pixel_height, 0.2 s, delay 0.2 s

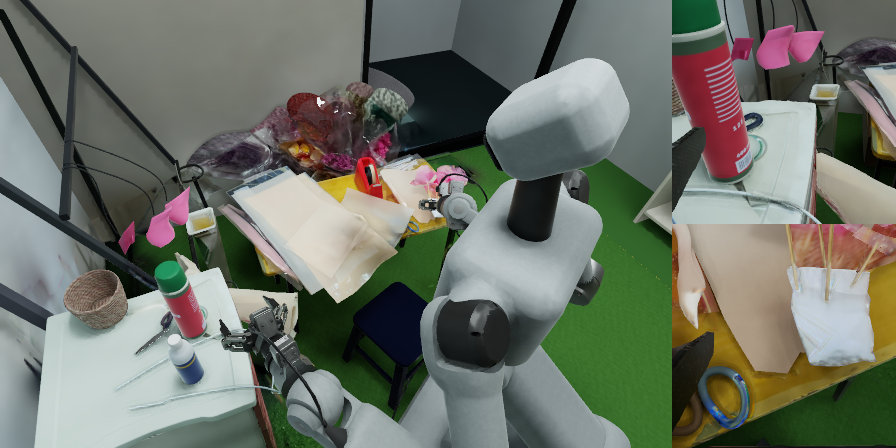R 360 1031 1067, 3 69 72, 100 2 -6, 100. L -208 787 490, -59 27 77, 80 3 60, 100. Camera 1135, 0 73 69, 100 0 0

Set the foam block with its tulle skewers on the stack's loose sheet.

R438206102498503498500
